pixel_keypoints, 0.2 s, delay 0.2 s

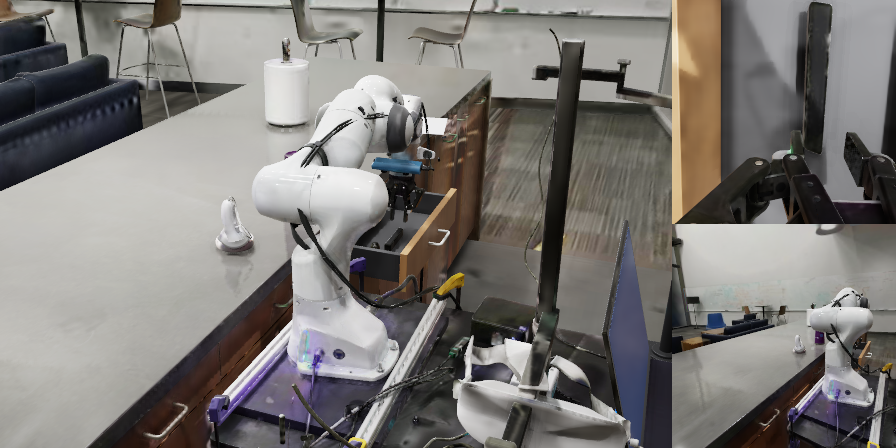R 181 -20 2190, -5 97 23, -93 -13 35, 36. Camera 865, 0 -92 -39

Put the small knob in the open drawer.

R564395460572463459549458461
